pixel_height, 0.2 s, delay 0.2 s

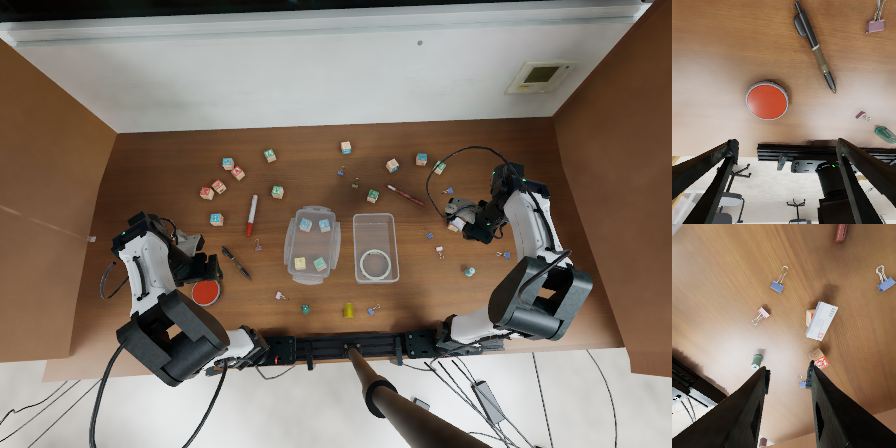R 374 791 285, -1 100 0, 52 0 85, 36. L -352 791 152, 7 99 -14, 99 -4 16, 95. Camera 918, 0 93 36, 100 0 0

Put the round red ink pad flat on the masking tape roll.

R471232127500500500499 L194286097496490505501
